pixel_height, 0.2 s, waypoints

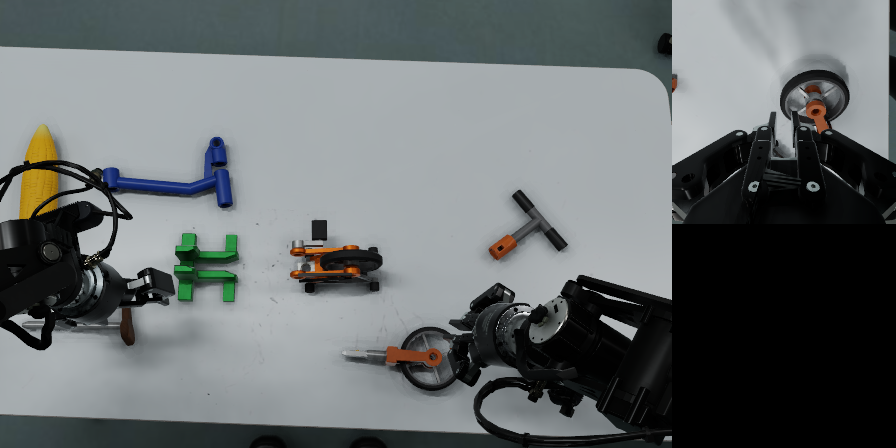R 161 975 153, -31 94 17, -46 1 -89, 19. L -270 972 185, 17 99 2, 95 -17 27, 86. Camera 1044, 0 95 30, 100 0 0

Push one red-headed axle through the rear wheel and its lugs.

R456333070500500500499 L111306064497502507501
